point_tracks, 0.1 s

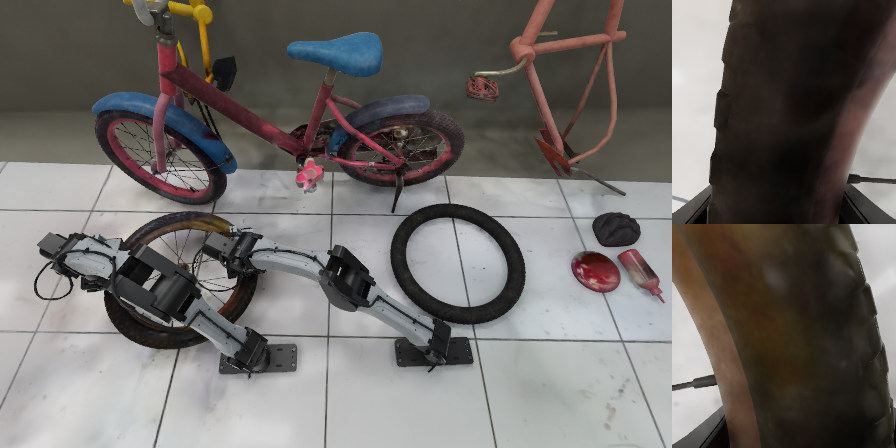R -262 123 1032, -20 19 96, 96 -14 22, 58. L -584 156 939, -19 38 91, 96 -10 25, 49. Camera 980, 0 -53 -85
0: (245.0, 261.9, 0.917)
1: (233.6, 267.8, 1.023)
2: (260.7, 263.4, 1.041)
10: (99.2, 270.6, 0.830)
11: (132.4, 280.3, 0.948)
12: (103.5, 284.0, 0.930)

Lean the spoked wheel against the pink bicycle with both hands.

0: (244.5, 260.1, 0.906)
1: (240.1, 263.8, 1.018)
2: (253.0, 261.9, 1.026)
10: (95.6, 267.8, 0.814)
11: (119.5, 277.3, 0.928)
12: (106.9, 278.9, 0.919)
